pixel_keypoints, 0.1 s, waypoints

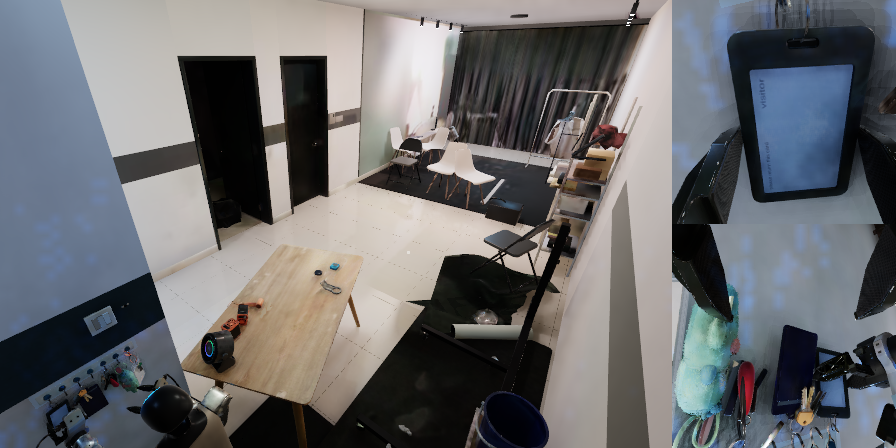R -801 692 1252, -94 -24 -23, 11 44 -89, 80. L -1006 708 1151, -84 -43 34, 47 -26 84, 68. Camera 1369, 0 -88 -47

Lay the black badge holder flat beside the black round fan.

L244821489234781475218796505
